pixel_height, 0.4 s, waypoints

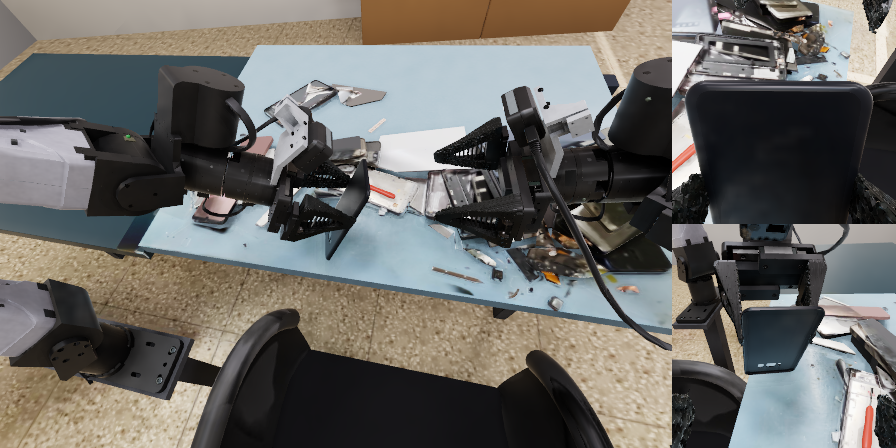R 92 299 228, -98 16 13, 14 6 99, 90. L -29 329 236, 88 47 -1, 5 -11 -99, 68. Camera 452, -10 85 52, 99 12 0

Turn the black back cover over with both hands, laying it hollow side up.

R425175175508493526501 L363148218508506435489
